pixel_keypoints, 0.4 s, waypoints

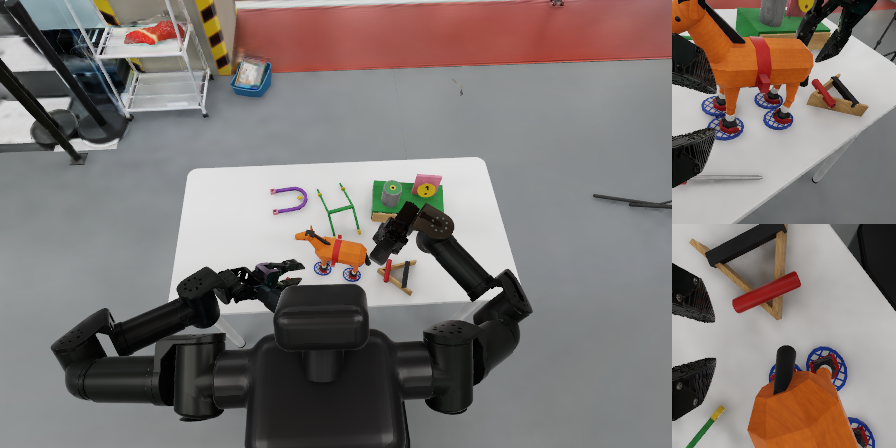R 163 75 1310, -9 36 93, -83 -55 13, 35. L -110 151 1204, 63 -3 77, -29 92 27, 34. Camera 1280, 0 -47 -88

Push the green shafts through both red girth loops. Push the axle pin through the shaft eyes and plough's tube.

R542498509540523510527503511 L436559536451586532460559551
